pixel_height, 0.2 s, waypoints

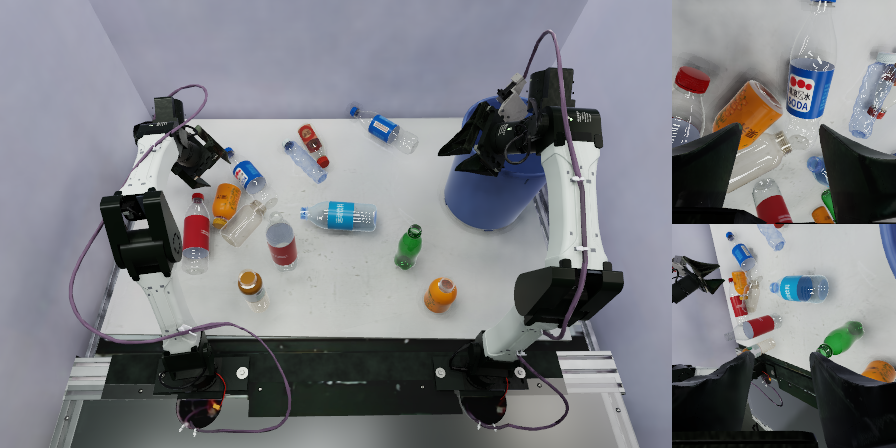R 233 627 525, -57 66 49, 71 69 -10, 55. L -311 834 651, 9 88 46, 69 -39 61, 74. Camera 951, 0 86 51, 100 0 0

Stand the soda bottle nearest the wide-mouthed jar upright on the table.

R434159358481500546499 L226159104511500509501
